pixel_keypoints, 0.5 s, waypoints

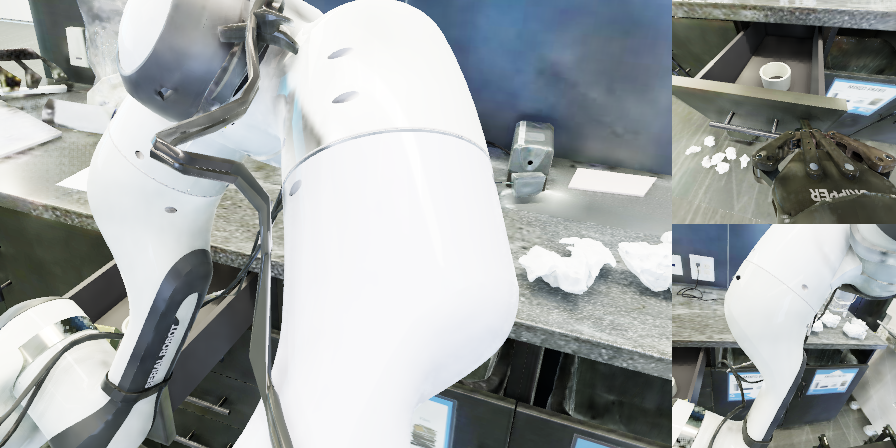R -301 246 895, 18 19 97, 97 12 -20, 3. Camera 571, 0 -87 -49

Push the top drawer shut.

R293697599326694586337697588
